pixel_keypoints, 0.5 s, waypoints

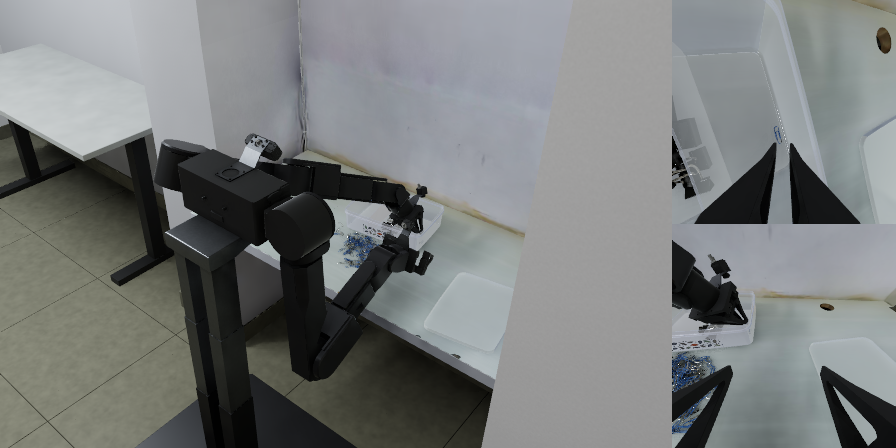R 228 78 1823, 61 -10 79, 76 36 -54, 99. L 263 21 2031, 53 69 50, 59 13 -80, 15. Camera 1214, 0 -83 -56

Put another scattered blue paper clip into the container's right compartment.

R557550500563530499596552501 L536435485558478485551476485
